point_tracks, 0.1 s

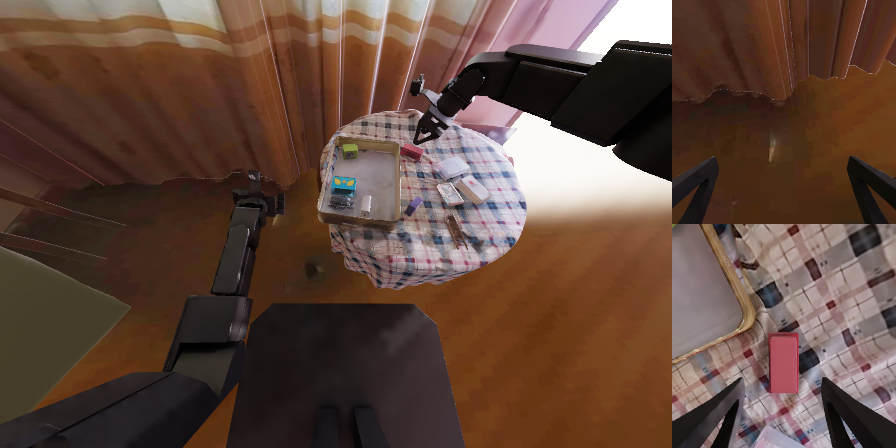R 248 -260 548, -27 32 91, 55 -72 42, 58. L -239 -97 631, -8 -49 87, 99 6 13, 99. Base. Camera 418, 0 -50 -87
0: (456.1, 96.3, 0.439)
1: (416.1, 142.1, 0.532)
2: (425.9, 128.0, 0.564)
10: (254.4, 210.6, 0.527)
11: (283.1, 196.6, 0.639)
12: (246.1, 193.8, 0.623)
base: (0.000, 0.000, 0.000)

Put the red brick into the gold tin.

0: (455.5, 96.5, 0.440)
1: (415.4, 141.7, 0.533)
2: (425.2, 127.6, 0.565)
10: (254.4, 210.6, 0.527)
11: (283.0, 196.7, 0.639)
12: (246.1, 193.9, 0.623)
